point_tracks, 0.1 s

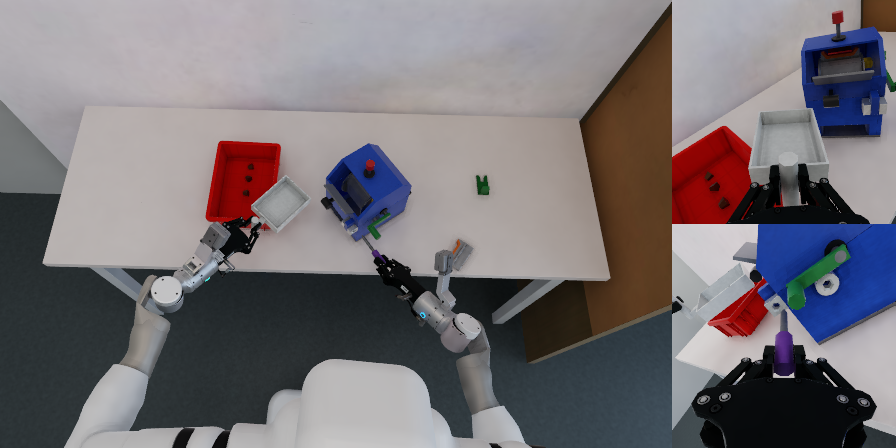R 111 90 1247, -65 -61 44, 66 -17 73, 16. L -194 -2 1198, 63 -59 51, 73 68 -11, 16. Camera 1267, 1 -40 -92
0: (415.9, 292.9, 1.194)
1: (376.5, 261.8, 1.234)
2: (385.0, 258.6, 1.260)
10: (216.8, 254.4, 1.137)
11: (259.9, 228.3, 1.196)
12: (249.2, 218.0, 1.200)

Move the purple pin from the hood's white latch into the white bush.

0: (419.5, 293.0, 1.193)
1: (382.9, 261.0, 1.244)
2: (388.5, 258.1, 1.256)
10: (217.8, 262.5, 1.145)
11: (264.1, 239.9, 1.194)
12: (259.3, 233.5, 1.199)
